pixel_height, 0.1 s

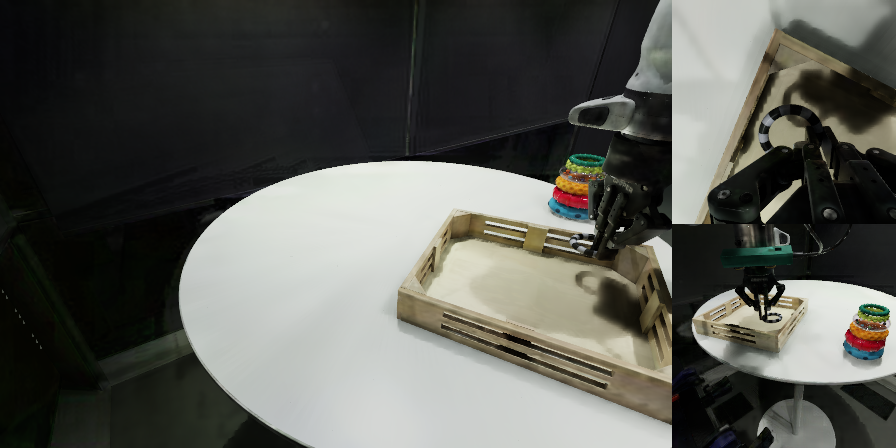R 375 279 392, 1 100 2, -14 2 -99, 11. Camera 350, -3 48 88, 100 5 0

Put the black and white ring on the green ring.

R610210111497499501489
